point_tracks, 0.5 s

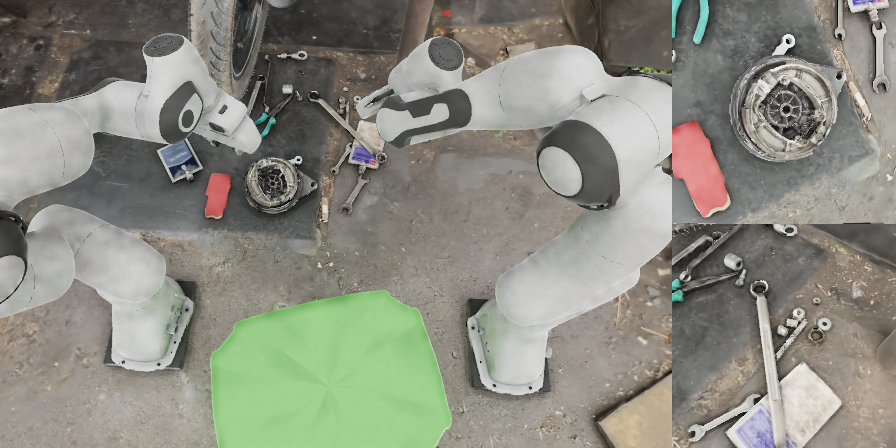R 121 -290 1194, -28 7 96, 84 -47 28, 57. L -234 -169 1090, 18 46 87, 86 35 -36, 46. Camera 1187, 2 -42 -91
0: (408.9, 83.3, 1.079)
1: (374.2, 107.1, 1.183)
2: (400.7, 93.7, 1.205)
10: (203.6, 108.4, 0.985)
11: (238.8, 149.7, 1.078)
12: (214.4, 140.6, 1.102)

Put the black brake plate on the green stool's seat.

0: (389.4, 80.1, 1.101)
1: (355.3, 103.0, 1.203)
2: (380.7, 88.1, 1.226)
10: (203.5, 108.2, 0.985)
11: (238.7, 149.5, 1.078)
12: (214.4, 140.4, 1.102)
